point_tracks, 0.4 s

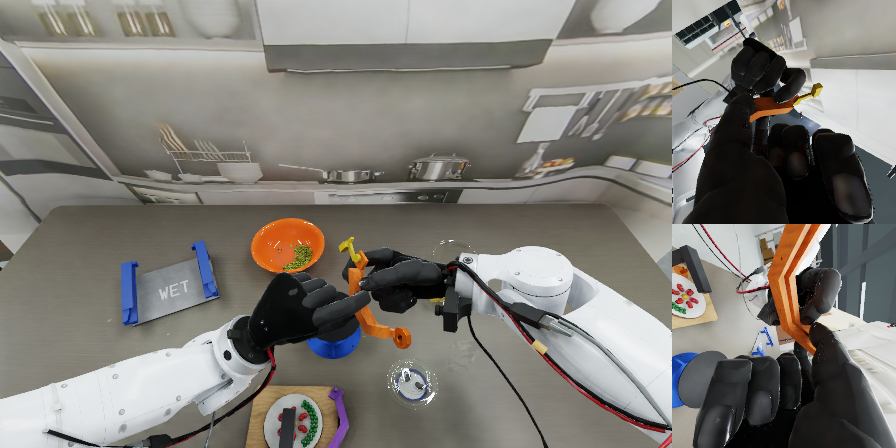R 29 79 508, -83 -4 -56, 56 -11 -82, 10, tips -14 -138 173, -15 -164 170, -13 -137 112, 1 -131 102, 13 -132 90. L 29 113 495, 95 8 29, 25 -77 -58, 17, tips 4 135 181, 1 168 179, 2 139 117, 13 138 106, 27 128 86. Camera 696, -1 -71 -70
0: (416.7, 276.6, 0.576)
1: (350.4, 279.8, 0.521)
2: (363.4, 280.2, 0.496)
3: (-0.014, -0.138, 0.173)
4: (-0.015, -0.164, 0.170)
5: (-0.013, -0.137, 0.112)
6: (0.001, -0.131, 0.102)
7: (0.013, -0.132, 0.090)
10: (269.1, 305.0, 0.460)
11: (361.4, 297.4, 0.485)
12: (353.7, 315.0, 0.506)
13: (0.004, 0.135, 0.181)
14: (0.001, 0.168, 0.179)
15: (0.002, 0.139, 0.117)
16: (0.013, 0.138, 0.106)
17: (0.027, 0.128, 0.086)

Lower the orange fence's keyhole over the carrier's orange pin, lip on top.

0: (416.3, 276.6, 0.576)
1: (352.2, 280.0, 0.516)
2: (360.9, 280.3, 0.500)
4: (-0.016, -0.165, 0.171)
10: (271.1, 307.3, 0.456)
11: (362.6, 303.5, 0.484)
12: (357.7, 314.3, 0.497)
13: (0.007, 0.138, 0.180)
14: (0.003, 0.164, 0.177)
16: (0.013, 0.138, 0.107)
